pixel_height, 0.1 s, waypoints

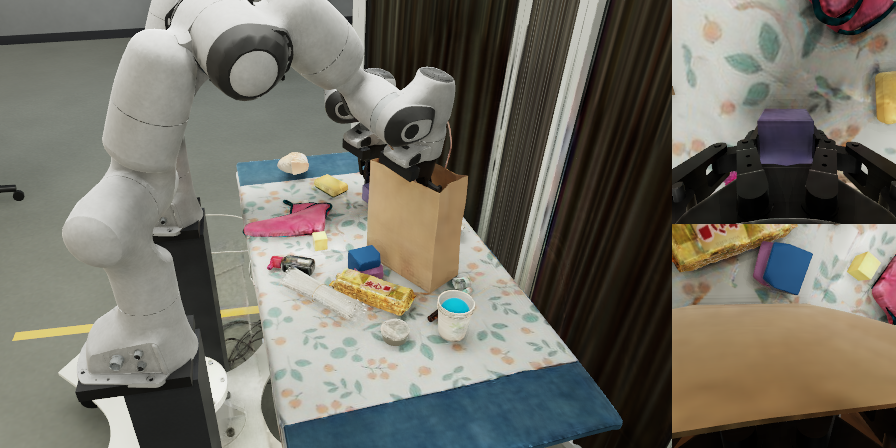R 167 657 1084, -8 99 15, -67 -16 73, 67. L 105 752 1328, -1 100 0, -55 -1 84, 44. Camera 818, 0 55 84, 100 0 0

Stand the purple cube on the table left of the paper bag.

R410169257502501500499 L385190073500509501460
